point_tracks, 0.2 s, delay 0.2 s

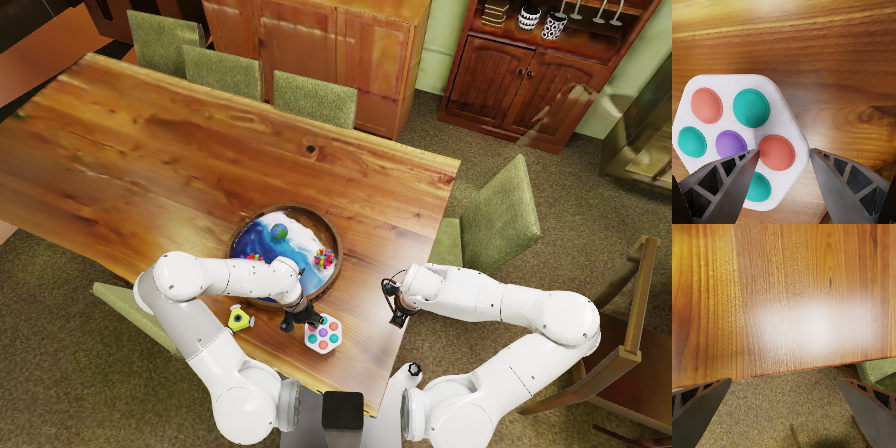R 203 265 1241, -4 39 92, 48 -80 36, 81. L -82 320 1271, 23 62 75, -85 -25 47, 39. Camera 1319, 0 -54 -84
0: (408.8, 300.9, 1.130)
1: (394.0, 323.4, 1.223)
2: (407.7, 294.9, 1.259)
10: (299.1, 306.4, 1.181)
11: (303.0, 320.5, 1.285)
12: (318.0, 327.3, 1.257)

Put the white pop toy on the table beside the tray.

10: (299.9, 309.8, 1.203)
11: (308.5, 325.6, 1.298)
12: (313.5, 327.9, 1.288)
